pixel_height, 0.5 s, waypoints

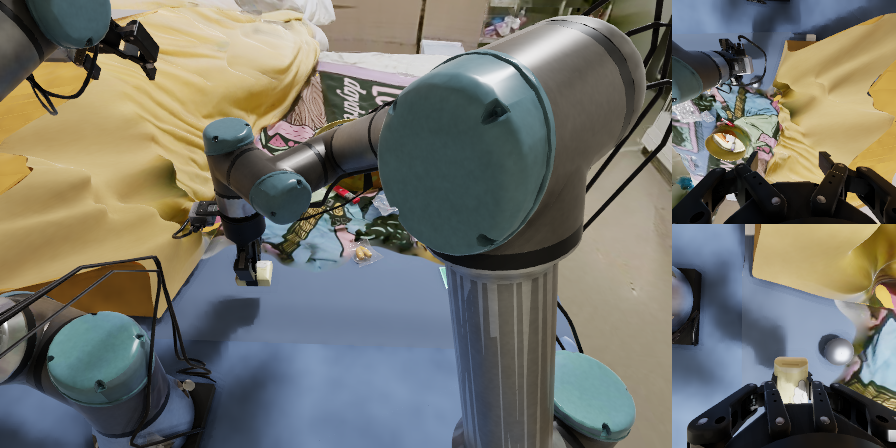R -162 666 582, 1 100 -1, 3 1 100, 40. L -338 312 692, 5 88 48, -100 2 7, 88. Camera 735, 0 68 73, 100 0 0

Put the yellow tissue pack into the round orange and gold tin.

R273200095500480501460
